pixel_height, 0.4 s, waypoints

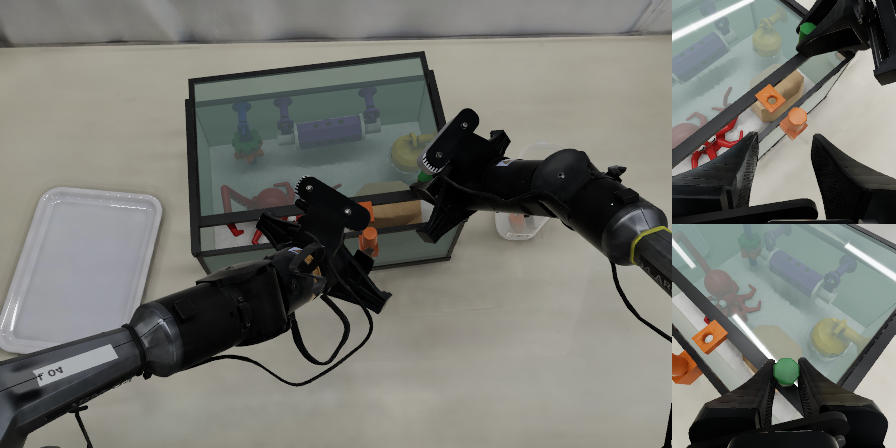R 104 688 359, -53 74 41, 61 0 79, 18. L 3 669 267, 37 76 54, 81 3 -59, 44. Camera 852, -1 92 40, 100 1 0

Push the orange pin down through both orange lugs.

R426183163500500500482 L355245189500502496501
